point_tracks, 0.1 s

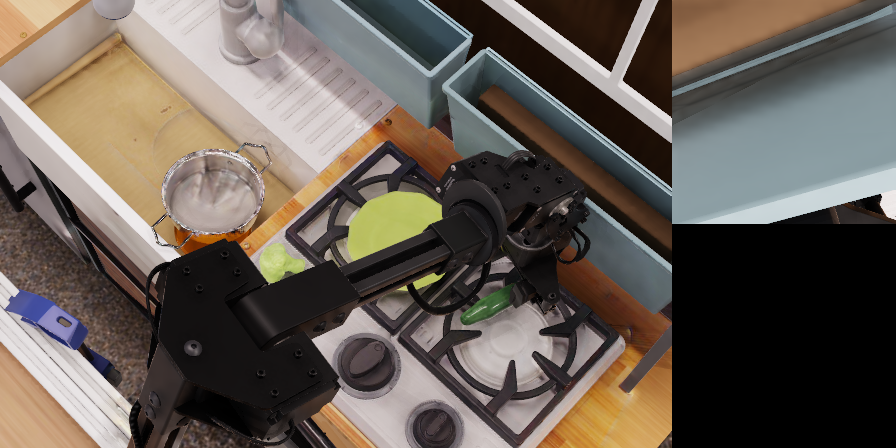R 145 39 838, 3 40 92, 43 82 -37, 39. Camera 838, 0 -43 -90
0: (534.2, 212.4, 0.728)
1: (495.2, 242.0, 0.849)
2: (530.3, 302.4, 0.827)

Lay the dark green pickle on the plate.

0: (535.0, 218.4, 0.734)
1: (496.8, 247.7, 0.855)
2: (530.5, 307.1, 0.833)
